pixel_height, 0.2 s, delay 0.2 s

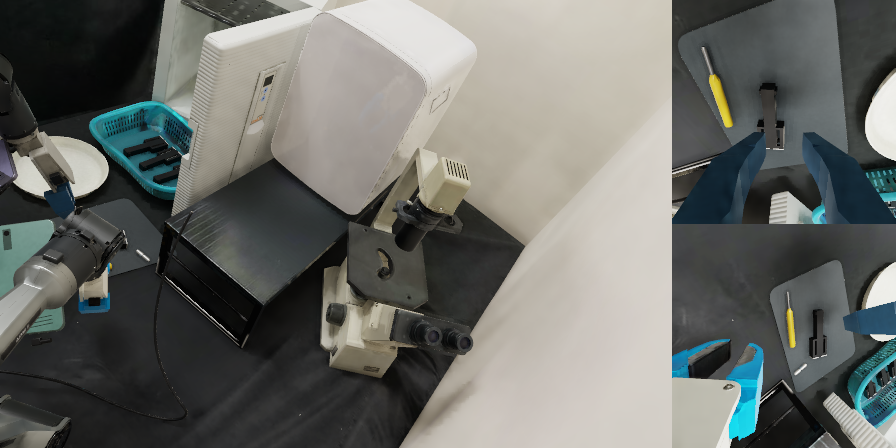R -151 794 508, -10 94 34, -29 -35 89, 22. L -255 784 681, 31 95 8, -46 8 89, 29. Camera 879, 25 67 70, 94 -35 0

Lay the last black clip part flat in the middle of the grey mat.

R095295085500500500501 L066203103501501497501
